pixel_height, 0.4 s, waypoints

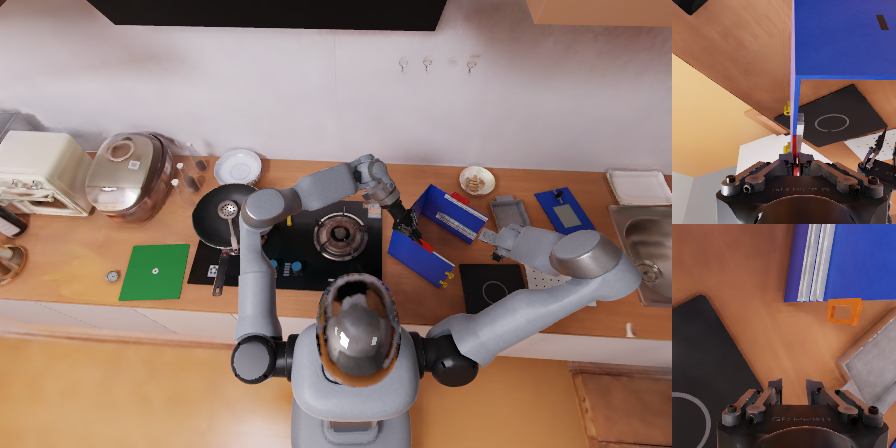R 559 1192 556, 24 91 35, 46 -42 78, 24. L 254 1049 520, 59 64 -49, 64 0 77, 6. Camera 1257, -2 87 49, 100 2 0

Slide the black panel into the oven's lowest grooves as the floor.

R495252055501510503501 L421243209500500500494
